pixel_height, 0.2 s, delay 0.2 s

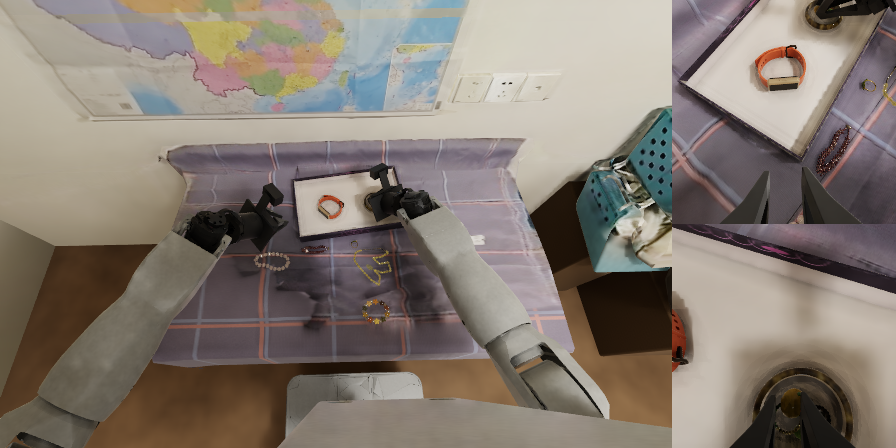R 103 832 472, -39 74 54, 85 8 51, 15. L -136 724 351, 54 71 45, 65 0 -76, 19. Base. Head 0 65. Camera 859, 0 90 43, 100 0 0

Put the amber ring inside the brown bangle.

R372199030501500500495 L281221135500500500501 B500500500
